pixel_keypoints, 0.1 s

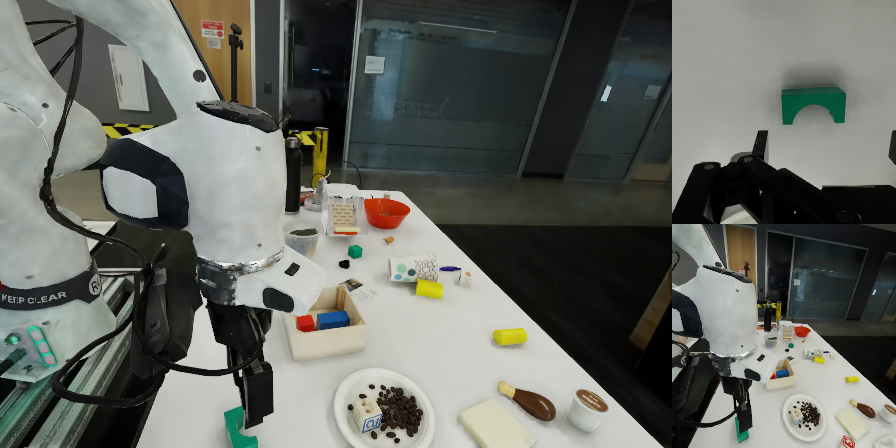R -118 216 417, -10 91 40, -47 -40 79, 89. Camera 463, 9 -91 -40

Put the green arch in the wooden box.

R404657500420825500396716504
